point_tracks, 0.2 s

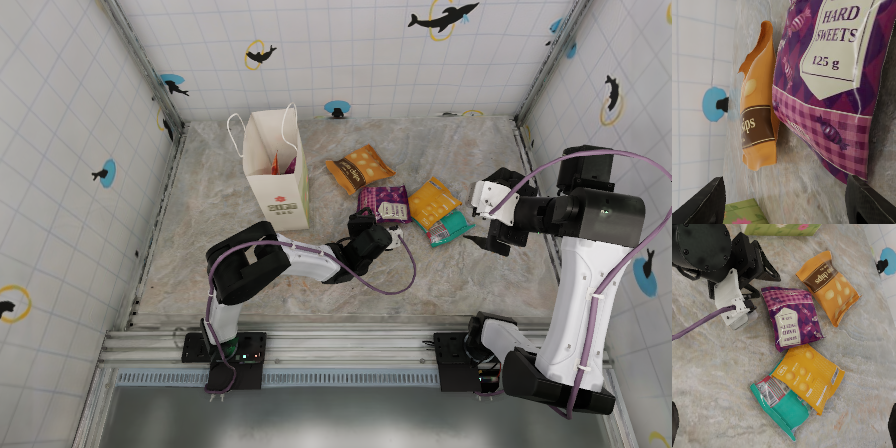R 260 -24 684, -50 -9 86, 25 -97 5, 96. L 85 -13 989, 21 -57 79, 17 82 55, 55. Camera 943, -3 -49 -87
0: (539.4, 215.4, 0.581)
1: (469.1, 241.5, 0.682)
2: (483.4, 181.1, 0.687)
10: (360.9, 247.0, 0.894)
11: (369.6, 230.5, 1.010)
12: (366.1, 207.2, 0.968)

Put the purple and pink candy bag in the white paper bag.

0: (539.4, 215.5, 0.581)
1: (469.0, 241.5, 0.682)
2: (483.4, 181.0, 0.687)
10: (361.8, 251.9, 0.910)
11: (371.6, 234.3, 1.024)
12: (370.3, 211.7, 0.979)
